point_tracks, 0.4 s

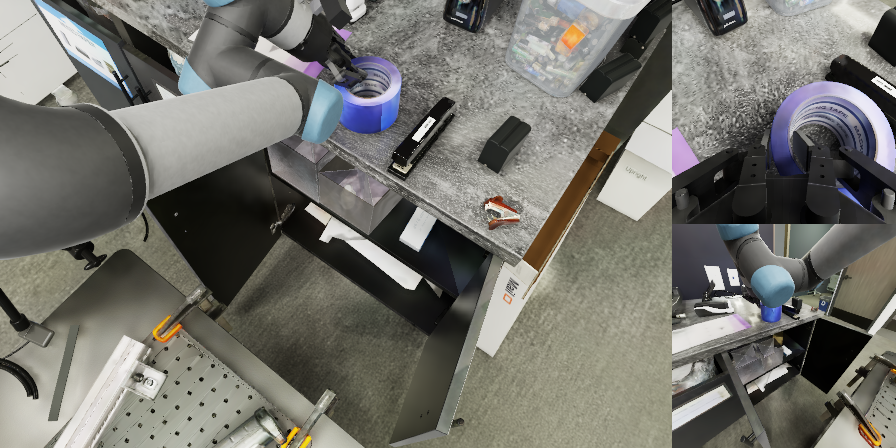R 34 -266 838, 61 16 77, 29 86 -41, 22. Camera 713, 0 -43 -90
0: (309.6, 36.4, 0.745)
1: (351.9, 59.5, 0.846)
2: (359.6, 77.6, 0.829)

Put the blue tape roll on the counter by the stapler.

0: (309.8, 38.2, 0.748)
1: (349.2, 54.5, 0.856)
2: (362.5, 85.7, 0.826)
